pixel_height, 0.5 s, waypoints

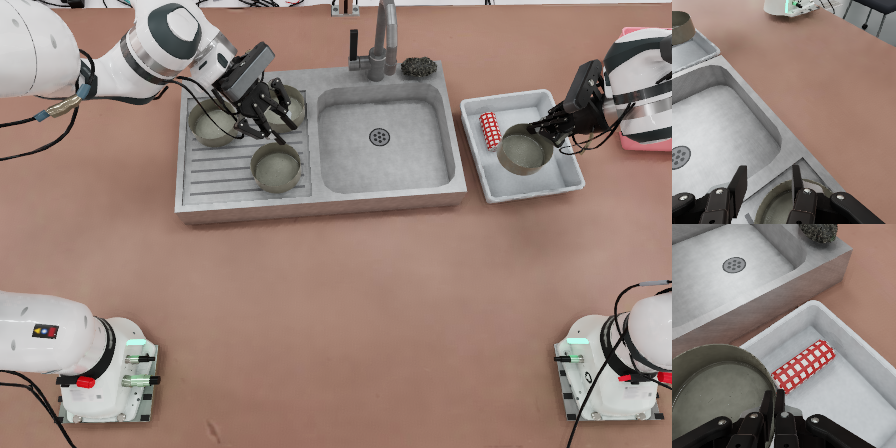R 449 896 584, -53 80 30, 48 -1 88, 7. L -112 815 522, 62 69 -38, -54 2 -84, 41. Camera 1037, -1 93 36, 100 1 0

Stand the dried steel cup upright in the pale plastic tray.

R534130128499496500493 L244127205501506503500
